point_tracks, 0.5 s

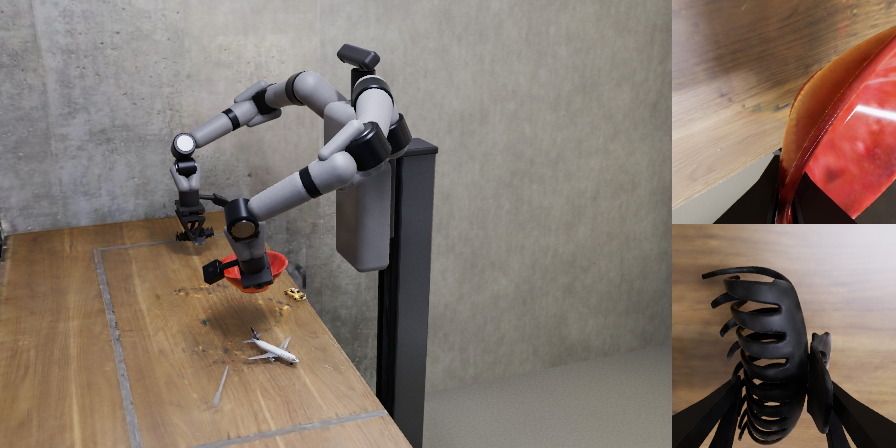R -413 29 2172, -1 94 35, 39 32 -86, 50. L -173 135 1714, 5 56 83, -22 -80 56, 6. Base. Camera 836, 0 -94 -34
0: (188.9, 194.0, 2.130)
1: (188.6, 229.9, 2.202)
2: (194.0, 238.1, 2.142)
10: (251.3, 255.9, 1.615)
11: (258.2, 279.2, 1.721)
12: (260.1, 288.9, 1.706)
base: (0.000, 0.000, 0.000)

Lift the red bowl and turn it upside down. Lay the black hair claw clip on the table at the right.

0: (190.4, 204.8, 2.145)
1: (190.6, 240.2, 2.217)
2: (196.2, 248.3, 2.160)
10: (247.2, 255.5, 1.595)
11: (253.6, 280.2, 1.699)
12: (255.3, 288.1, 1.688)
